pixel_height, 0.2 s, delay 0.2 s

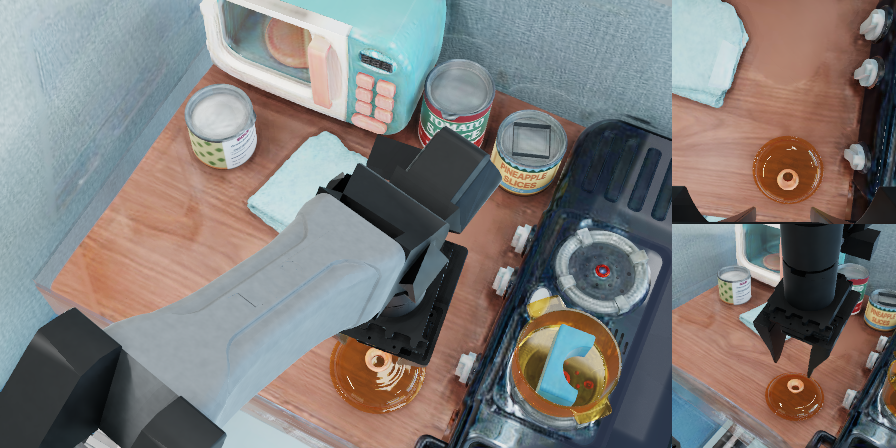R 32 779 268, 7 97 23, 93 2 -36, 47. Camera 858, 0 90 44, 100 0 0

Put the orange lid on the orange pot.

R373350071499501499499
